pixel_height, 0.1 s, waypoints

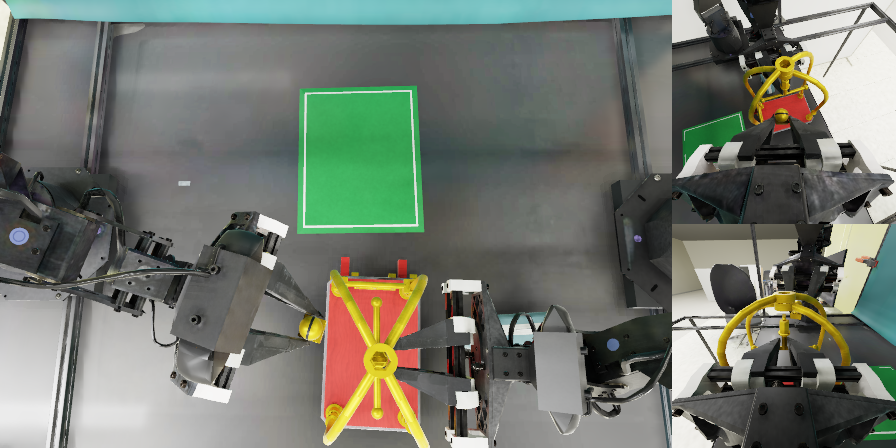R 29 462 -24, -100 2 3, 3 0 100, 8. L -48 430 5, 73 63 -25, -30 -2 -95, 21. Camera 680, -4 97 23, 100 4 0

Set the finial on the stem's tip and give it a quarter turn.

R385357225499500501492 L304326250500500500479
